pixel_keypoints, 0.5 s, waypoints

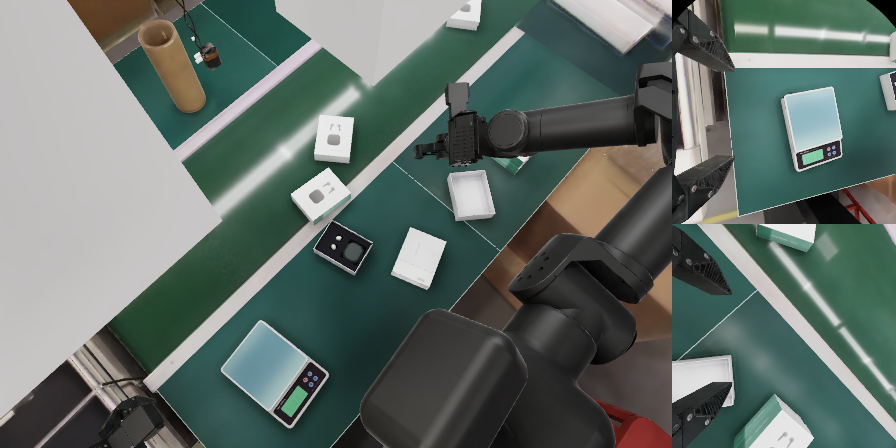R 271 -177 1084, 2 -3 100, 100 -4 -2, 108. L -317 388 832, 28 9 96, 65 71 -26, 108. Camera 1075, 0 -34 -94

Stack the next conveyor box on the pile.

R547401502523404507571431494 L292836500358842499319756501
